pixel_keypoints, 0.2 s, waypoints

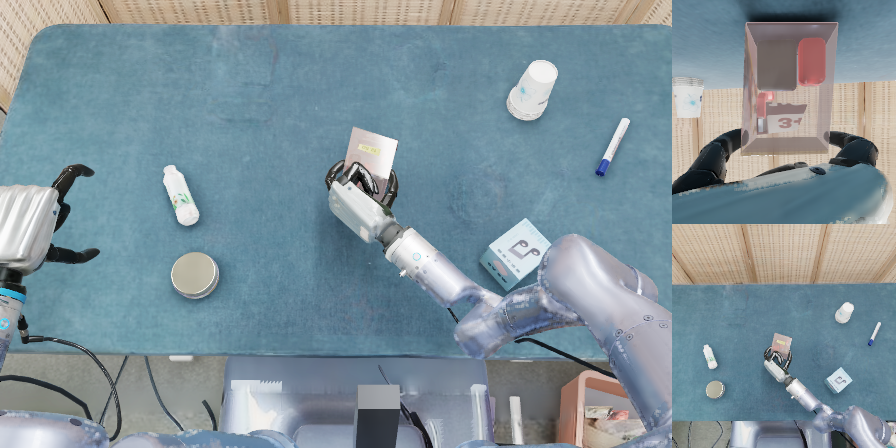R 52 -89 875, 24 -68 69, -96 -25 10, 71, tips -1 85 130, -10 144 143, -21 78 98, -34 85 78, -49 82 68. L -334 -11 721, 37 -12 92, 2 -99 -13, 96, tips -11 70 140, -2 154 141, 12 81 93, 28 85 80, 45 83 71. Camera 876, 0 -40 -91

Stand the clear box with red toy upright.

R515496504566434501498410505t499496504i501509499
